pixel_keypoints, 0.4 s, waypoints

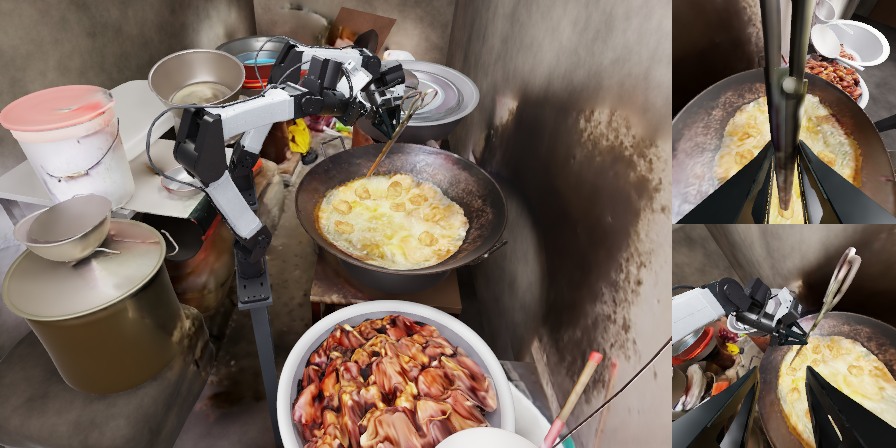R 54 -310 1150, 54 -18 82, 67 68 -29, 50. L 172 -267 1314, 38 91 -14, -86 29 -42, 26. Camera 948, 0 -78 -63

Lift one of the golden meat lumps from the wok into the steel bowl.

R519311475544301468558335466 L542314500554368504560365496
